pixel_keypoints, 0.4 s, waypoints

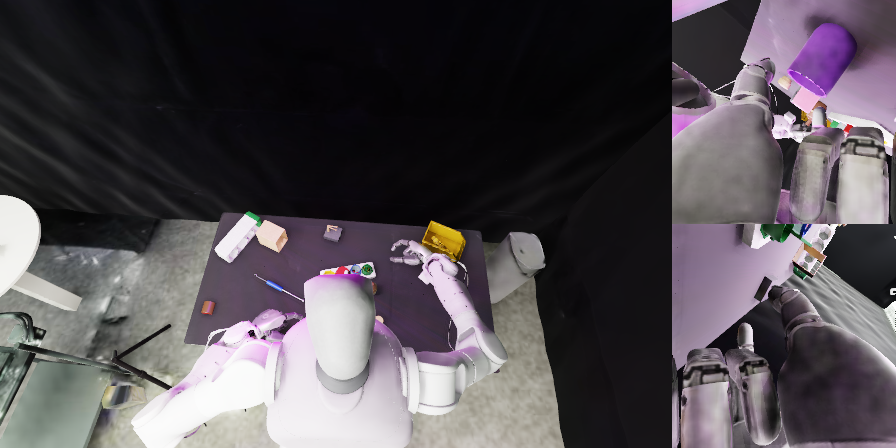R 234 124 1401, -81 24 53, -22 72 -66, 36, tips -46 -73 199, -45 -119 199, -25 -78 97, -4 -80 91, 14 -84 82. L -145 397 1272, 70 50 52, 24 -84 48, 63, tips -50 67 196, -50 142 196, -22 83 95, -3 85 90, 15 90 78. Camera 1357, -1 -50 -87

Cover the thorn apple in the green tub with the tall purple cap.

R584536500558535503556555497t500499500i500500500r500500500l500500500 L437644516466643517458680514t500501500i500499500
